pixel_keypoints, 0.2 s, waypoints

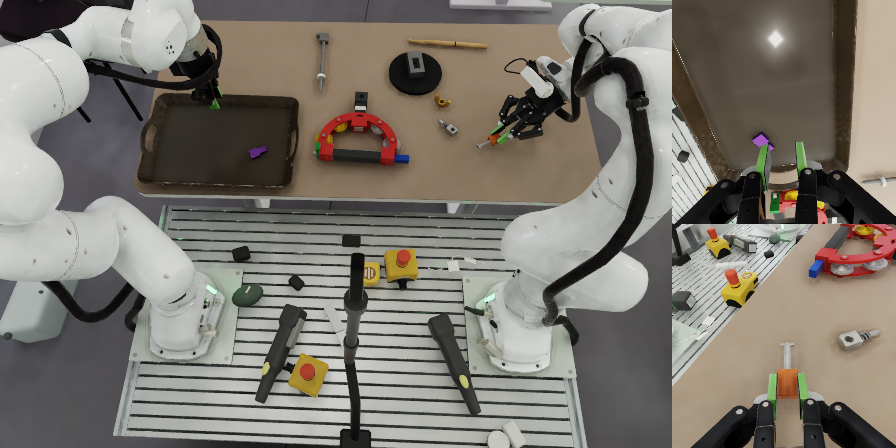R 416 -225 1216, -73 59 35, -44 -79 43, 23. L -291 -300 1146, 10 41 91, 9 -91 40, 29. Camera 1073, -1 -41 -91

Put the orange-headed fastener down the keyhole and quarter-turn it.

R691306487655363490651356485 L362261500382300501378329499
